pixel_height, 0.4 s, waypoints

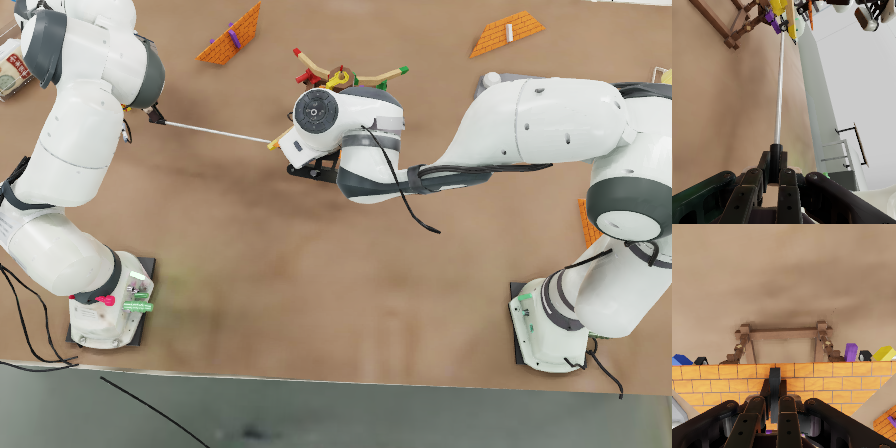R 8 976 555, 8 93 36, -98 1 20, 11. L -421 1046 669, 59 35 -73, -9 -87 -49, 13. Camera 1205, 2 94 35, 100 -2 0

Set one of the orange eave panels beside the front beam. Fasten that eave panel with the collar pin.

R330145219500500501489 L156117159500500500487
